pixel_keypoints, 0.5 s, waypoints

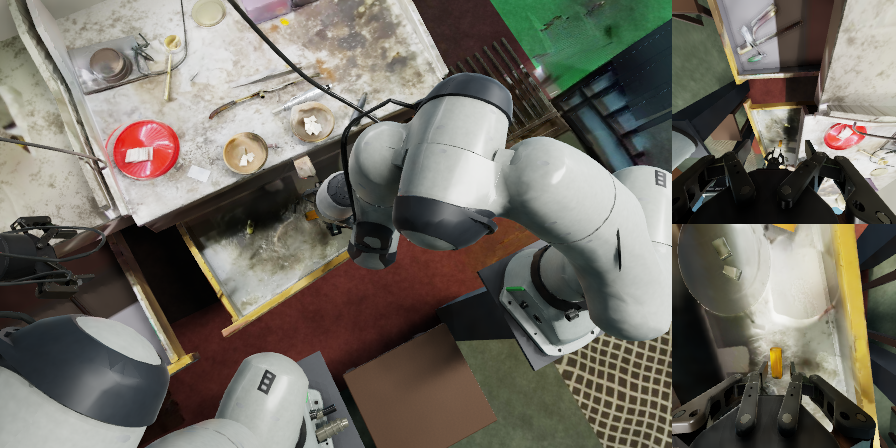R -31 -29 1225, -14 12 98, 30 95 -7, 39. L -468 59 867, 36 5 93, -47 -85 22, 88. Camera 1021, 0 -25 -97

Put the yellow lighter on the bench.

R491471515483468513489495514 L185549501240512500259584501
